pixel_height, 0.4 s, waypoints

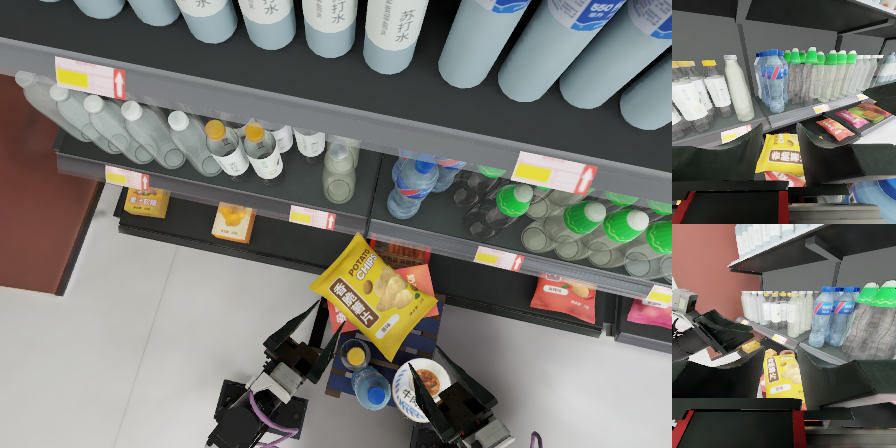R 152 776 -46, -49 -39 78, 85 -1 52, 50. L -14 806 27, 59 -35 73, 78 1 -63, 54. Camera 1262, 0 97 23, 100 0 0

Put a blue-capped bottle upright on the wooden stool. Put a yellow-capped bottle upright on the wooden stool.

R429362487500501500501 L326317456499500499499
